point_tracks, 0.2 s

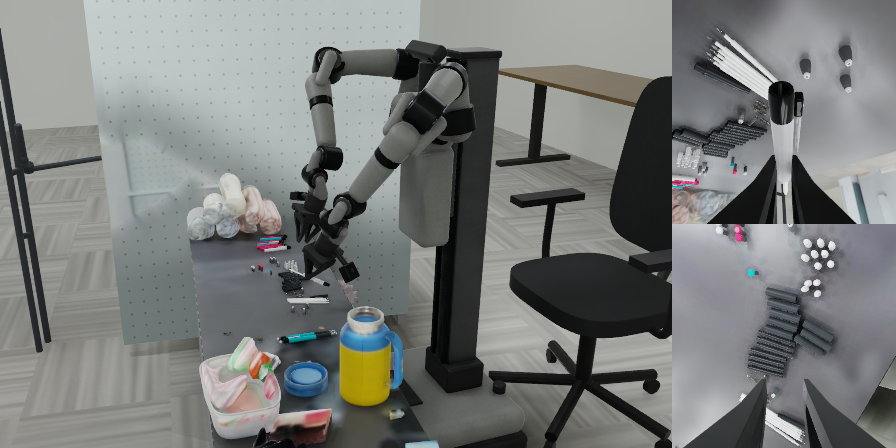R -91 40 1938, -31 89 33, 83 9 55, 23. L -67 130 1796, -42 73 54, -57 25 -79, 9. Camera 826, 0 -94 -34
0: (316.2, 199.5, 1.898)
1: (296.5, 238.0, 1.926)
2: (309.7, 239.1, 1.950)
10: (329.3, 240.8, 1.732)
11: (306.6, 276.1, 1.785)
12: (313.3, 272.7, 1.807)

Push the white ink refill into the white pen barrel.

0: (316.1, 199.3, 1.898)
1: (296.2, 237.7, 1.926)
2: (309.8, 238.9, 1.950)
10: (329.8, 244.4, 1.716)
11: (307.5, 281.8, 1.763)
12: (311.5, 278.6, 1.782)
